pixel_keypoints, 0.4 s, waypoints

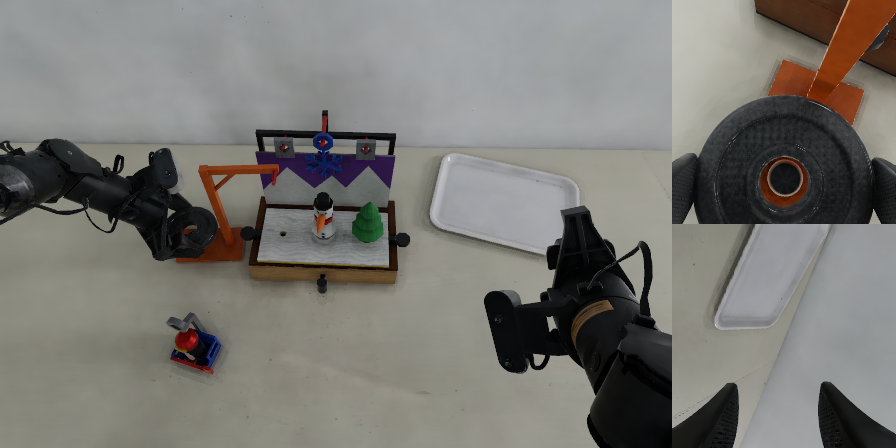R 254 45 449, 30 -29 91, -29 -94 -20, 43. L -248 6 699, 47 33 82, 38 76 -53, 94. Camera 628, 0 -58 -81

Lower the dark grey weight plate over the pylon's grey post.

R766646500739605501729519499 L293470507359536523350487492
